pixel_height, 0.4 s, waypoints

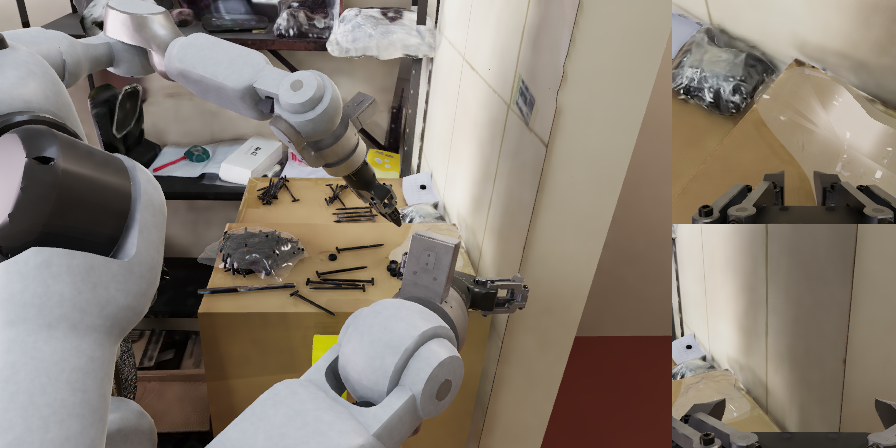R 180 398 613, 45 24 86, 89 1 -46, 102. L 108 496 904, 50 80 35, 58 -1 -82, 21. Camera 595, 0 49 87, 100 -1 0

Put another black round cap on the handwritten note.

L384258098494497507499
